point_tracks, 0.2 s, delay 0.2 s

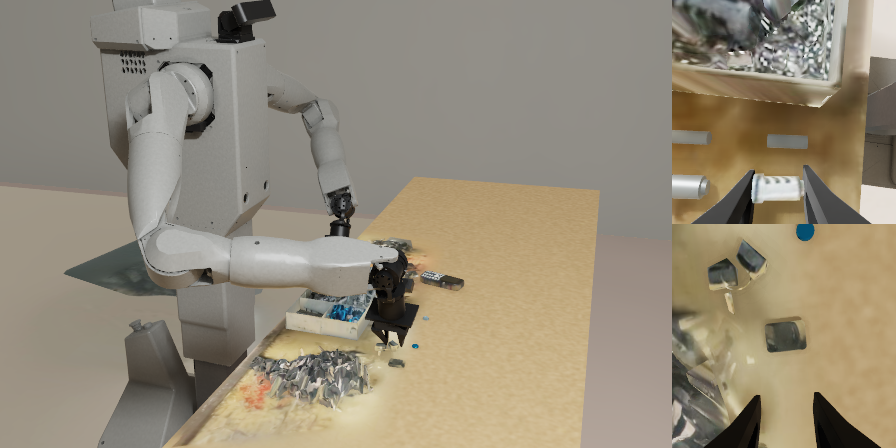R 129 257 1605, 10 79 61, 93 14 -33, 32. L -2 152 2094, -10 97 -21, -98 -6 21, 28. Camera 874, 0 -94 -34
0: (391.3, 301.0, 1.533)
1: (383.0, 338.2, 1.614)
2: (405.6, 342.7, 1.597)
10: (339.6, 236.2, 2.119)
11: (327.3, 276.3, 2.099)
12: (343.7, 277.5, 2.089)

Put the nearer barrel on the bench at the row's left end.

0: (391.3, 301.0, 1.533)
1: (382.8, 338.1, 1.614)
2: (405.8, 342.7, 1.597)
10: (341.5, 222.2, 2.101)
11: (330.0, 262.5, 2.081)
12: (343.8, 263.6, 2.072)
